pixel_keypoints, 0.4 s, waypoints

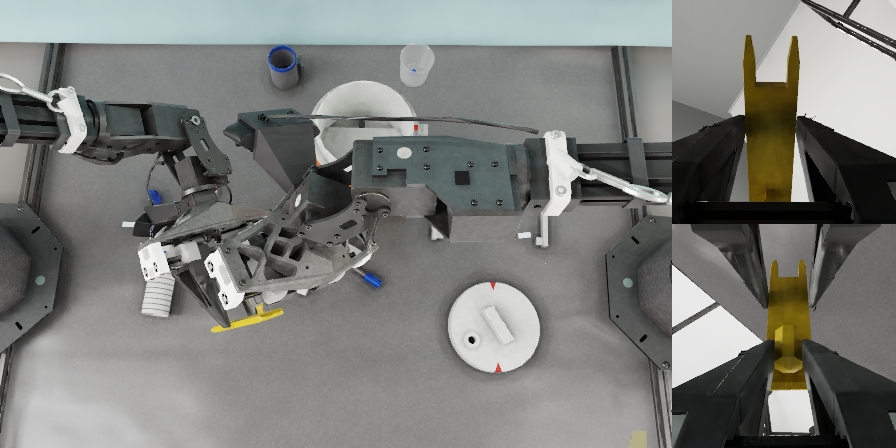R -71 67 584, -47 48 74, 76 -20 61, 13. L -107 95 637, 30 95 -6, 77 -21 61, 27. Camera 810, 0 -28 -96

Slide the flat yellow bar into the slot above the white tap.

R484515499421603506438596492 L369475500425621507376648493
